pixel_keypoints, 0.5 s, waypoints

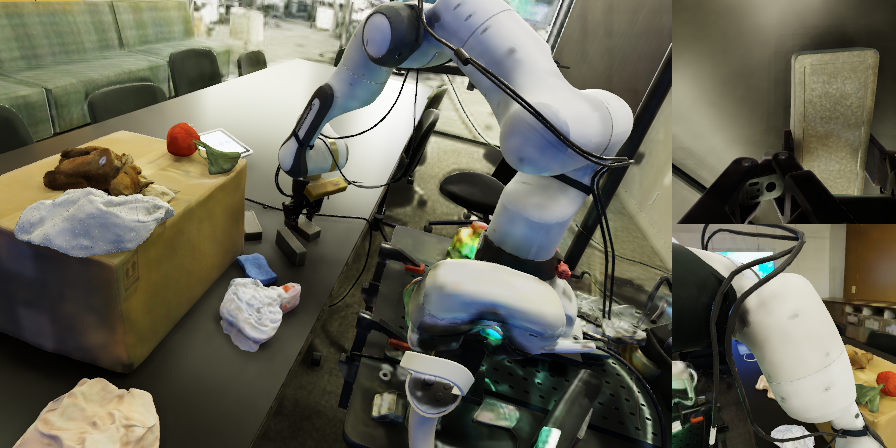R -105 5 1271, -12 86 50, -74 26 -62, 50. Camera 688, 16 -85 -51

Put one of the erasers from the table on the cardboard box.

R470451504477497511453508499
